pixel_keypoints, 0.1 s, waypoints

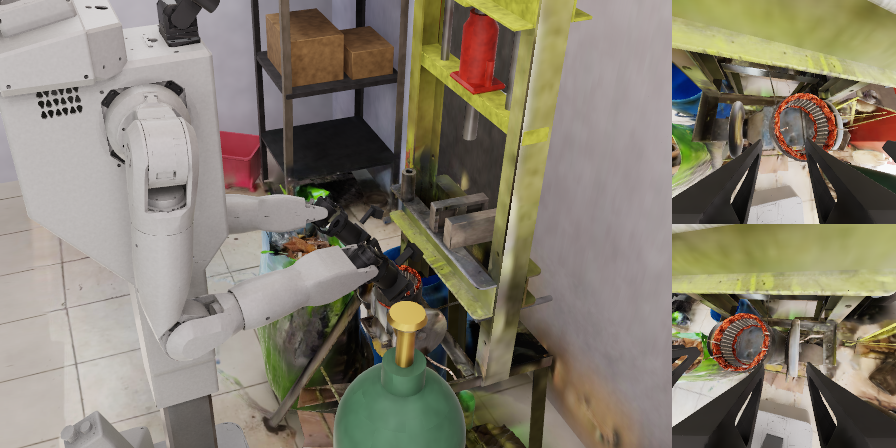R 170 163 1956, 52 37 77, 50 60 -62, 50. L 111 86 2094, 71 56 43, 31 30 -90, 50. Base. Camera 2160, 0 -83 -56

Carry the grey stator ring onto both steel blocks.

R542569519556576520573606518 L511513502547558499536544503 B499500500
